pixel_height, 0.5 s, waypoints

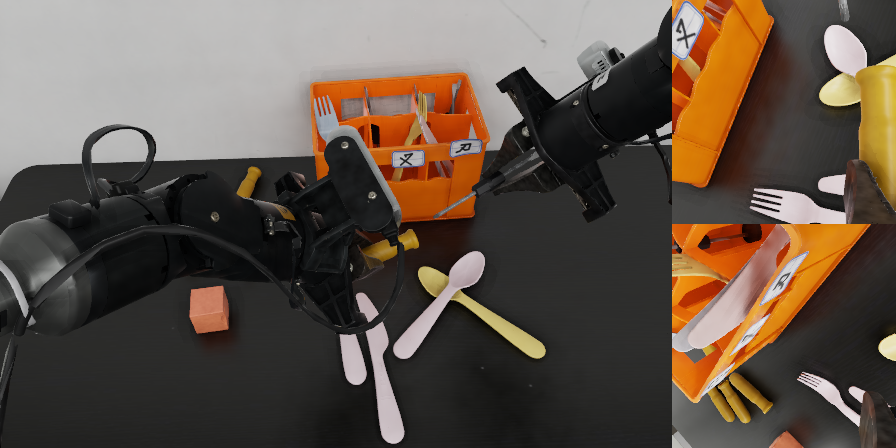R 144 399 405, -46 83 31, 52 54 -67, 13. L 8 424 329, 52 73 43, 37 26 -89, 17. Camera 557, -3 75 66, 100 4 0

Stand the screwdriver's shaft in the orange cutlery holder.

R475095206562449462487 L334236129495485499483
